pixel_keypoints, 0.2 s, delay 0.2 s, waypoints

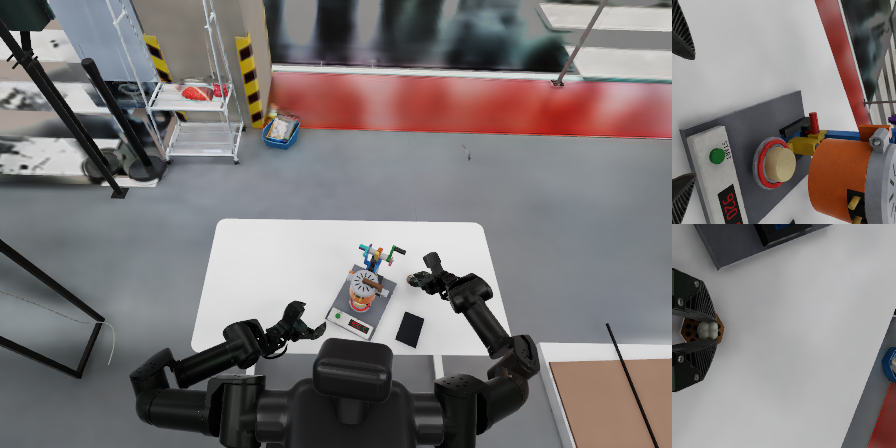R 311 216 1518, -36 -1 93, 84 -44 32, 17. L -66 321 1372, 55 -17 82, 73 57 -37, 96. Camera 1399, 2 -56 -83

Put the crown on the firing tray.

R594587500575582502578578498 L461650500494647500471615500
